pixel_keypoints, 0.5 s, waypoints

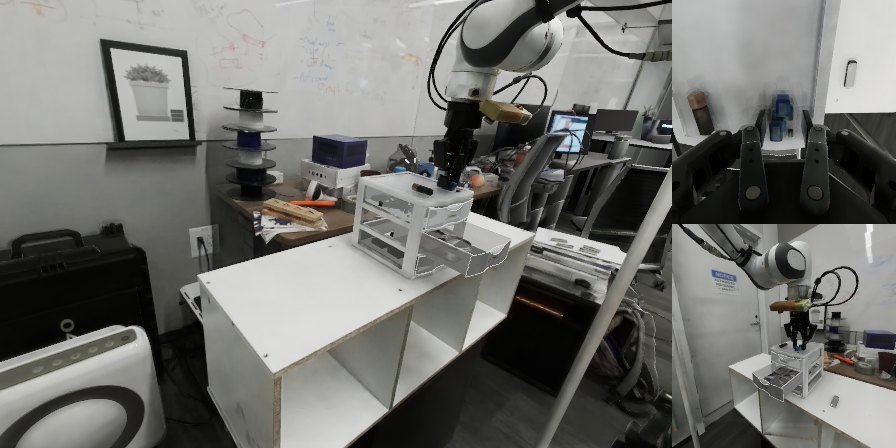R 251 -95 722, -9 92 38, 78 -18 60, 40. Camera 359, 8 -92 -38

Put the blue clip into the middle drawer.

R623355504602439504619435503
